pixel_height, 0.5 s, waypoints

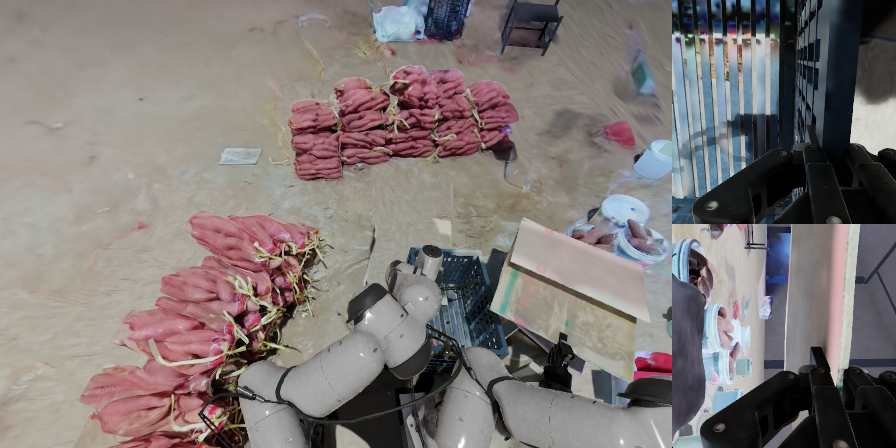R 733 1054 336, 47 -4 88, -2 -100 -4, 8. L 318 1233 541, 1 99 -11, -100 1 6, 12. Camera 1508, -1 79 62, 100 1 0

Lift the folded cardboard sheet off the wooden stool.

R562338454500500500492 L418303272499498502551
